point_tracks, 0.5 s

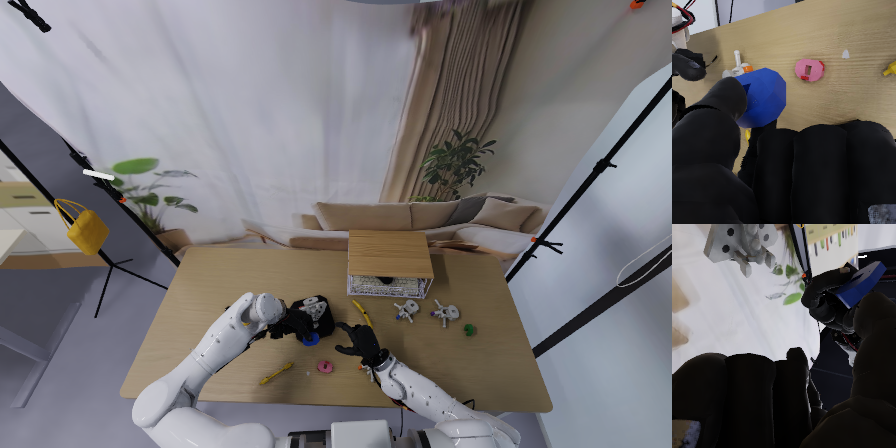R 13 385 1060, -100 1 9, 1 100 -4, 58, tips -16 -109 213, 0 -179 209, -20 -127 106, -7 -125 94, 13 -116 90. L -91 384 1051, 74 68 -3, -3 8 100, 18, tips -12 138 205, 4 160 197, -19 130 105, -5 128 94, 12 123 87. Camera 1270, 1 -67 -74
0: (374.5, 335.4, 1.049)
1: (339.6, 323.5, 1.062)
2: (339.8, 346.1, 1.059)
3: (-0.016, -0.109, 0.213)
4: (0.000, -0.179, 0.209)
5: (-0.020, -0.127, 0.106)
6: (-0.007, -0.125, 0.094)
7: (0.013, -0.116, 0.090)
10: (284.1, 311.5, 1.055)
11: (309.9, 333.9, 1.070)
12: (309.2, 337.0, 1.032)
13: (-0.012, 0.138, 0.205)
14: (0.004, 0.160, 0.197)
15: (-0.019, 0.130, 0.105)
16: (-0.005, 0.128, 0.094)
17: (0.012, 0.123, 0.087)

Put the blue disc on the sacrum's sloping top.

0: (364.9, 334.3, 1.046)
1: (329.3, 325.2, 1.060)
2: (331.3, 347.2, 1.058)
10: (283.2, 310.7, 1.044)
11: (307.5, 334.6, 1.059)
12: (307.3, 336.7, 1.039)
13: (-0.013, 0.138, 0.205)
